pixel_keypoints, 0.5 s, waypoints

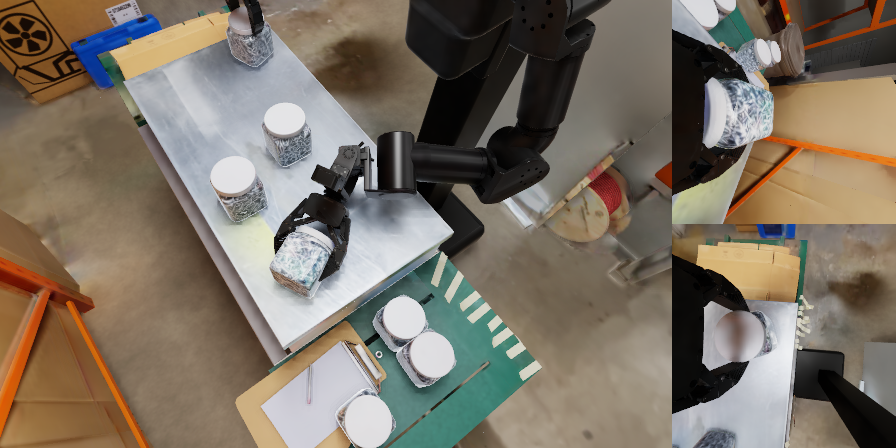R -232 -520 991, -1 43 90, 63 70 -32, 89. L -77 97 750, -43 90 -3, -89 -42 20, 92. Camera 929, 2 -44 -90

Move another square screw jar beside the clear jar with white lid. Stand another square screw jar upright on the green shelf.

R435168436430225439454251447 L505508418456574439493612425
